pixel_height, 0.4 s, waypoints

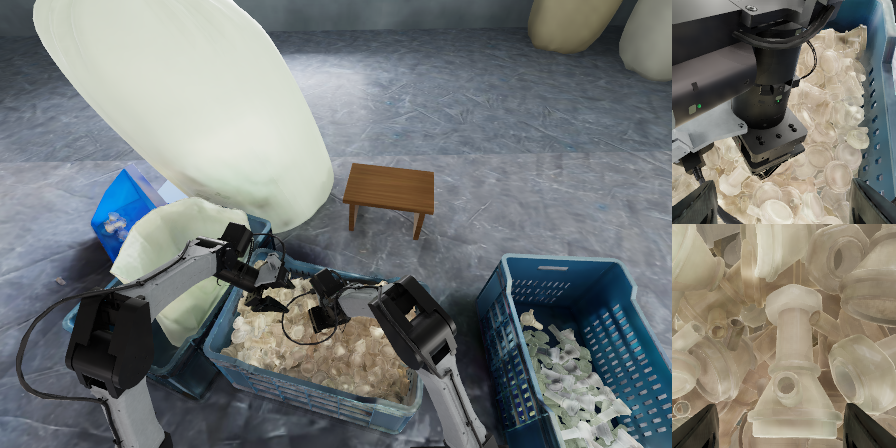R -49 907 426, -30 93 21, 89 19 41, 59. L -130 713 398, 78 62 -11, -13 -1 -99, 63. Camera 1156, -1 74 67, 100 1 0

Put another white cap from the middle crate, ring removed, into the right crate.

R324323229499500498460 L287297443500500500501
